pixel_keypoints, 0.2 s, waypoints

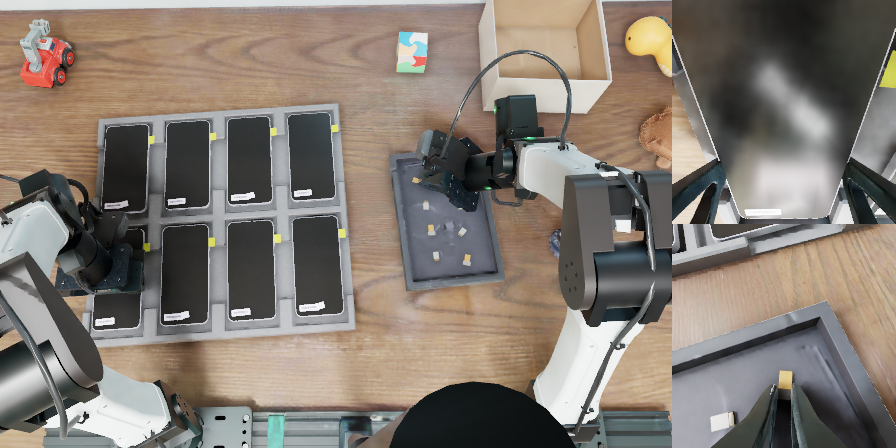R 151 -73 940, -67 6 74, 28 -91 32, 11. L -347 99 887, 3 43 90, 100 -6 0, 76. Camera 885, -2 -33 -94

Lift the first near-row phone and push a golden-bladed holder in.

R652422500588444502591428498 L249549497306590498256595498
